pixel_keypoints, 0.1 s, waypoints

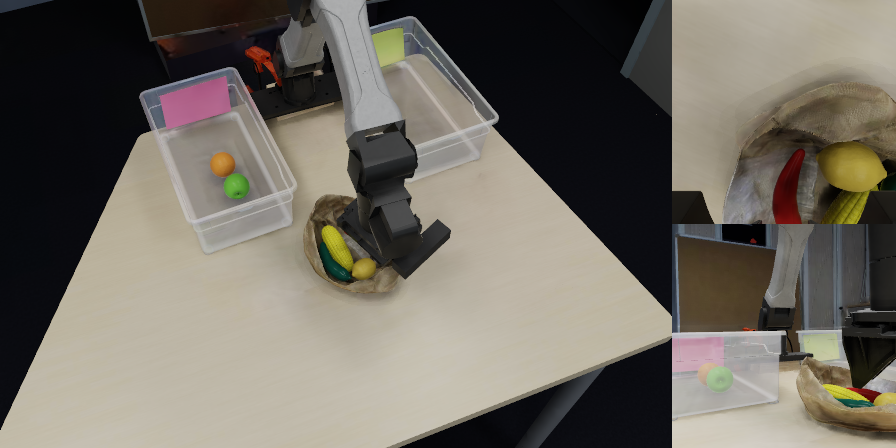R 40 5 1032, 9 46 88, -73 63 -26, 34. Camera 880, 0 -59 -81

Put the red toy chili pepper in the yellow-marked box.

R522456511538499508516528509
